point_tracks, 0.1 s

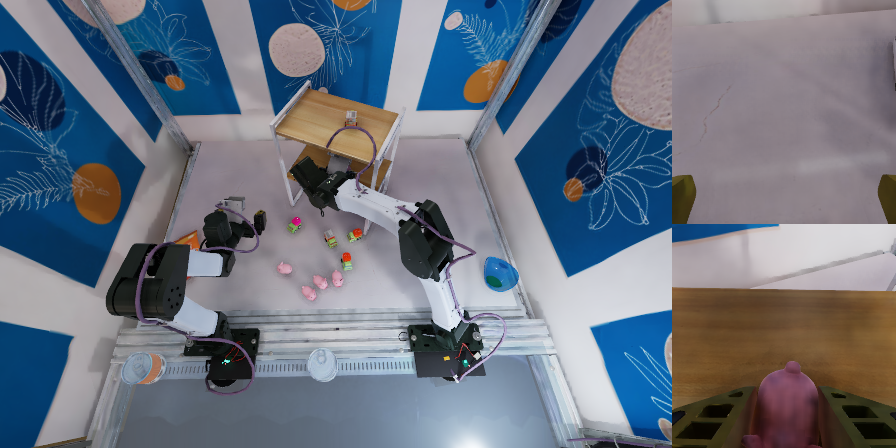R 27 -158 849, 37 -50 78, 91 34 -22, 29. L -297 -39 907, 9 -61 79, 99 9 -4, 93. Camera 850, -1 -50 -87
0: (329.3, 188.0, 0.756)
1: (337.3, 169.7, 0.855)
2: (352.2, 174.6, 0.844)
10: (230.9, 235.7, 0.813)
11: (262.1, 213.5, 0.905)
12: (228.0, 210.4, 0.909)

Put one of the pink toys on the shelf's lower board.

0: (328.9, 188.5, 0.759)
1: (340.2, 171.5, 0.856)
2: (348.6, 174.2, 0.849)
10: (230.9, 235.7, 0.813)
11: (262.1, 213.5, 0.905)
12: (228.0, 210.3, 0.909)
